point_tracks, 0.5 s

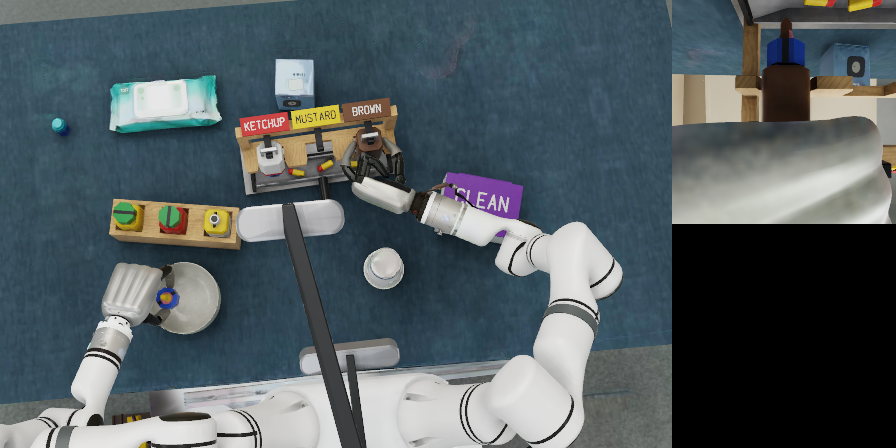R 61 -141 1471, -12 -79 60, -99 14 -2, 44, tips -19 92 124, -34 134 145, -32 81 87, -42 81 67, -56 83 54. L -297 132 1469, 41 23 88, 15 -97 19, 35, tips -3 93 121, 13 128 146, 18 80 84, 35 78 77, 50 82 63. Camera 1569, 0 -19 -98
0: (380.9, 196.7, 1.399)
1: (388.8, 141.6, 1.472)
2: (352.7, 146.4, 1.471)
3: (-0.019, 0.092, 0.124)
4: (-0.034, 0.134, 0.145)
5: (-0.032, 0.081, 0.087)
6: (-0.042, 0.081, 0.067)
7: (-0.056, 0.083, 0.054)
10: (123.8, 287.6, 1.363)
11: (170.0, 283.6, 1.474)
12: (164.1, 314.5, 1.464)
13: (-0.003, 0.093, 0.121)
14: (0.013, 0.128, 0.146)
15: (0.018, 0.080, 0.084)
16: (0.035, 0.078, 0.077)
17: (0.050, 0.082, 0.063)

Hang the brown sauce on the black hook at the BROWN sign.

0: (380.9, 196.7, 1.399)
1: (376.3, 143.3, 1.471)
2: (365.1, 144.8, 1.471)
4: (-0.034, 0.133, 0.145)
10: (128.1, 289.3, 1.388)
11: (171.7, 294.2, 1.496)
12: (169.6, 305.3, 1.492)
13: (-0.003, 0.093, 0.122)
